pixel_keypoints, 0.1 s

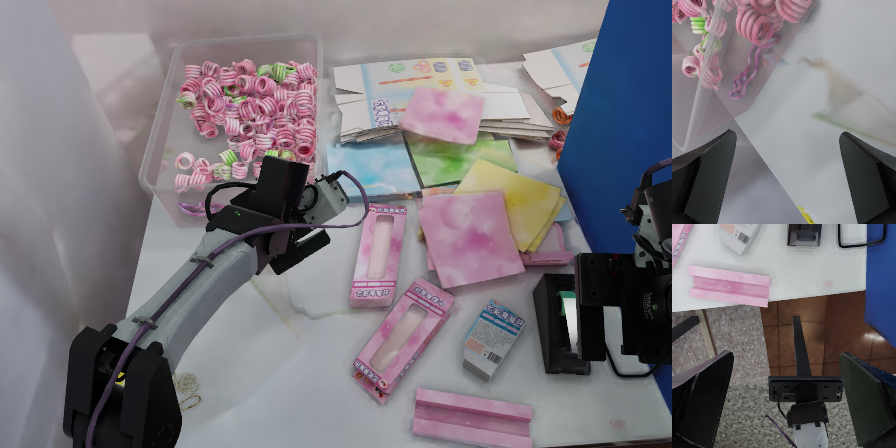R 305 125 575, 9 17 98, 100 2 -9, 87. L -116 6 921, 0 -12 99, 53 84 11, 86. Camera 855, -7 -61 -79

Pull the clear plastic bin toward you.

R850687500 L400492495427515499403422487
